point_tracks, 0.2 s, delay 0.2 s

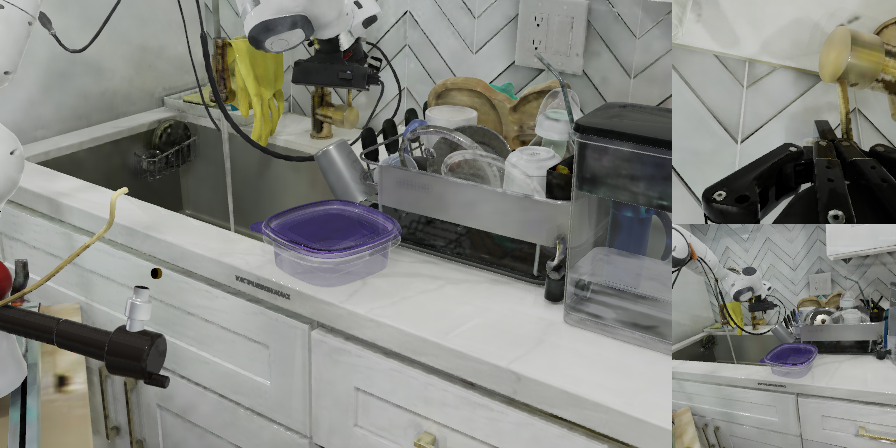R 46 -269 1780, 28 40 87, -92 -14 36, 0. Camera 557, 0 -92 -39
0: (342.7, 49.3, 1.676)
1: (364.5, 84.8, 1.777)
2: (354.8, 83.9, 1.784)

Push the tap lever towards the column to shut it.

0: (344.6, 46.9, 1.656)
1: (365.8, 83.3, 1.757)
2: (355.9, 82.3, 1.764)
